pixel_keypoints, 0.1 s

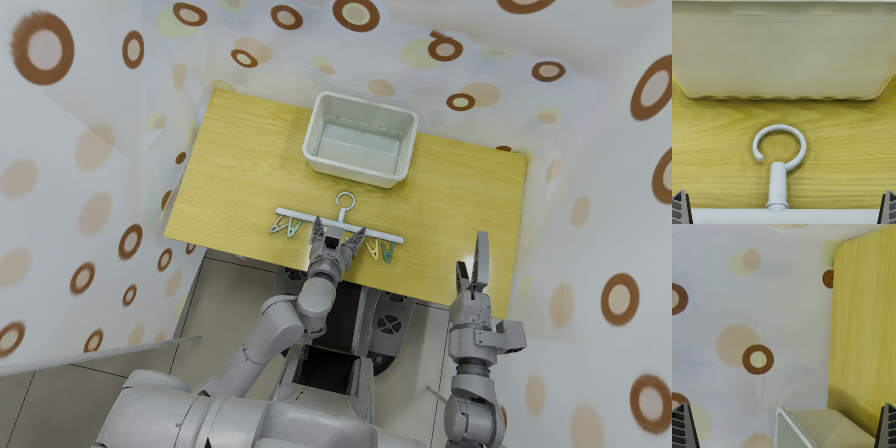R 292 60 823, 18 -82 55, -6 55 83, 119. L 13 4 1044, 18 -52 84, 97 23 -6, 119. Camera 1087, 0 -23 -97

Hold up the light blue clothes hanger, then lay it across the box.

R635618500647515496623564503 L497533512528505512482489511
